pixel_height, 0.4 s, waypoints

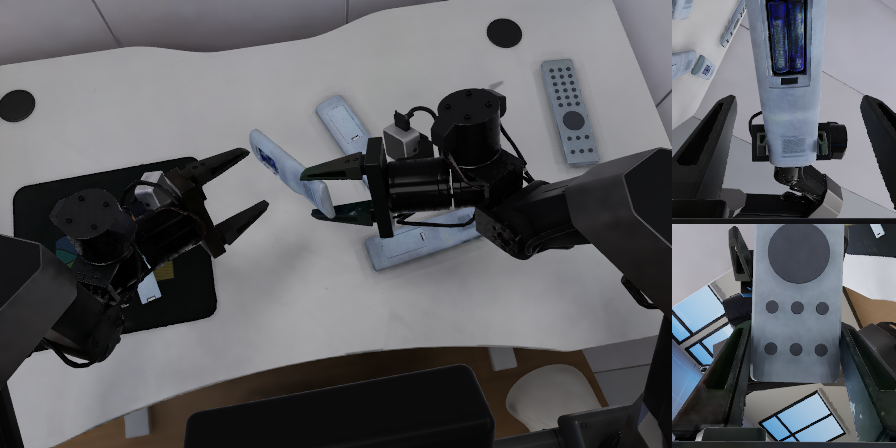R -20 585 234, -97 24 1, 21 85 -48, 49. L -105 617 261, 78 15 60, -20 -86 47, 75. Camera 778, 0 95 32, 100 0 0

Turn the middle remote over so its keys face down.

R318194195501500500485 L277168151497500497501
